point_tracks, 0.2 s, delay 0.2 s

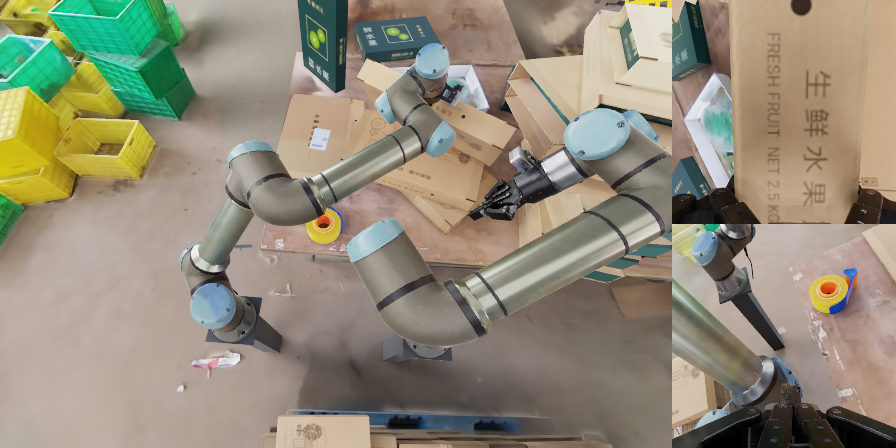R 340 -24 728, -57 44 69, 31 -67 68, 0. L 310 -393 985, 29 -5 96, -50 84 20, 74. Camera 1363, 0 -47 -88
0: (526.1, 188.3, 0.645)
1: (476.2, 216.9, 0.721)
2: (476.1, 211.4, 0.735)
10: (430.6, 90.9, 0.871)
11: (422.1, 117.6, 0.995)
12: (438.4, 91.2, 0.976)

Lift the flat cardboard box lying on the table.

0: (526.2, 188.3, 0.645)
1: (476.2, 216.8, 0.721)
2: (476.1, 211.5, 0.735)
10: (432.1, 83.4, 0.855)
11: (426.2, 106.9, 0.975)
12: (435.7, 91.5, 0.966)
